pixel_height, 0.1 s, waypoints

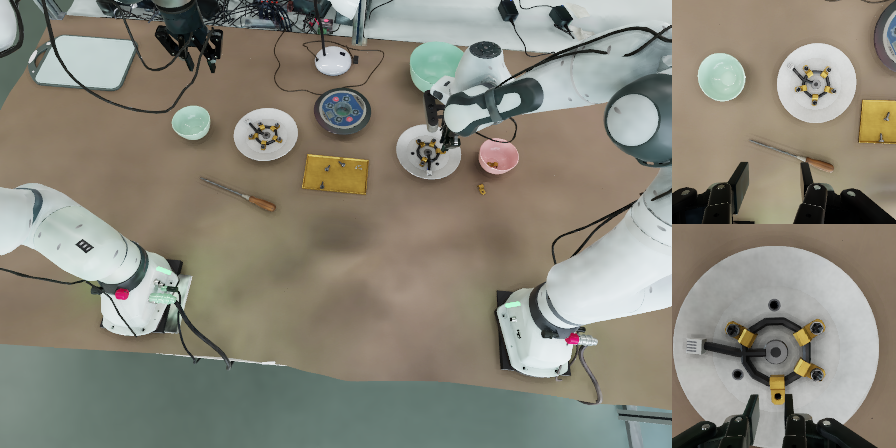R 345 965 690, 1 100 -1, -5 1 100, 25. L -301 660 683, 0 100 0, 100 0 -7, 46. Camera 1044, 1 92 40, 100 -1 0

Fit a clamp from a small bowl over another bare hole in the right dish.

R444143079501499501499 L202066384500501500499
